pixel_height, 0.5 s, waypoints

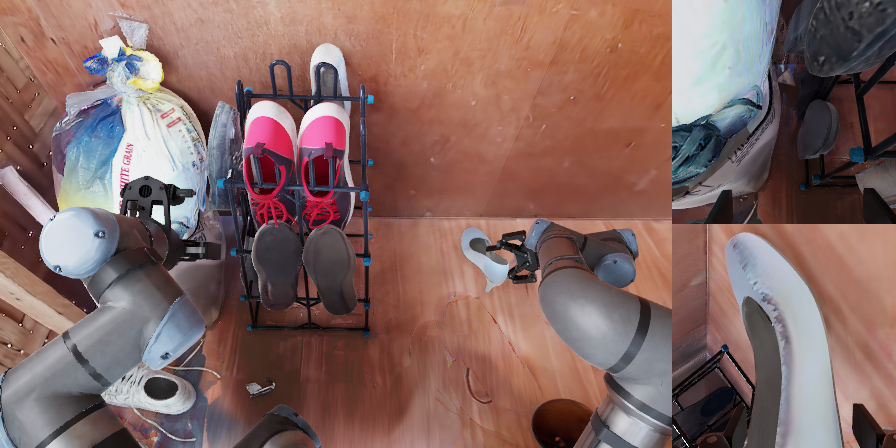R 420 1010 570, -86 50 13, 34 73 -59, 74. L -262 655 387, 3 88 47, 100 -1 -3, 88. Camera 1065, 0 83 56, 100 0 0

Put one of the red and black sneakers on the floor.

R517258088500500500500
